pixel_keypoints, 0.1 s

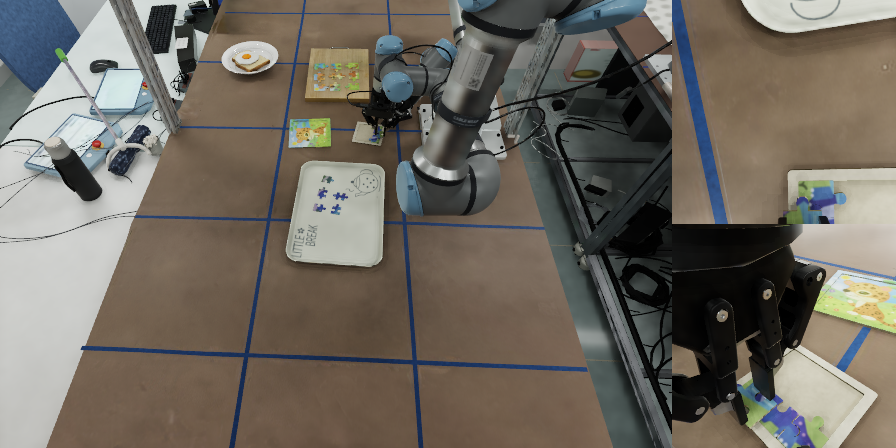R 171 -354 1446, -64 71 29, -53 -69 50, 0. L 151 -313 1401, 1 59 81, -97 -19 14, 25. Camera 984, -1 -59 -81

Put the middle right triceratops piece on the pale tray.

R572309500551353498546346502 L546316487539360487548362489
